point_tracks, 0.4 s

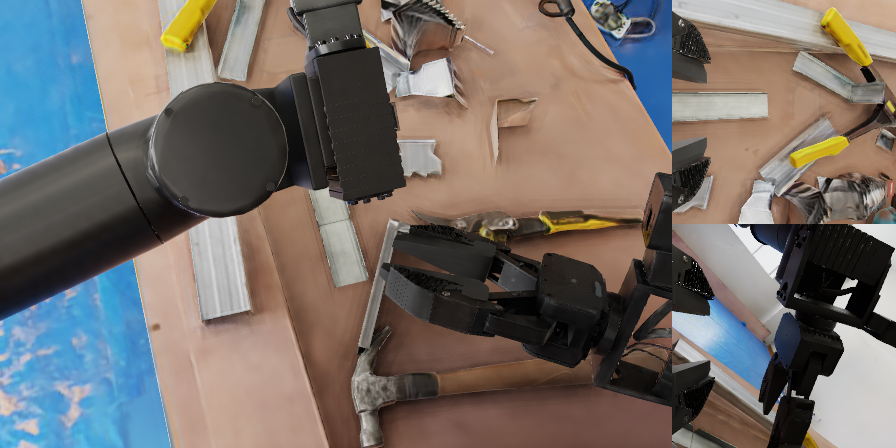R 52 28 575, -94 -29 16, 27 -41 87, 43. L -13 -92 684, -11 -11 99, 98 -20 8, 50. Camera 678, 0 -41 -91
0: (541.3, 302.0, 0.557)
1: (390.9, 275.2, 0.548)
2: (405.4, 241.3, 0.603)
10: (336.0, 127.6, 0.565)
11: (357.7, 124.0, 0.687)
12: (288.2, 137.5, 0.681)

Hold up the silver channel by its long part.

0: (537.4, 308.3, 0.559)
1: (388.2, 282.5, 0.547)
2: (400.7, 248.6, 0.602)
10: (345.2, 123.8, 0.568)
11: (364.3, 122.5, 0.690)
12: (295.8, 135.6, 0.684)
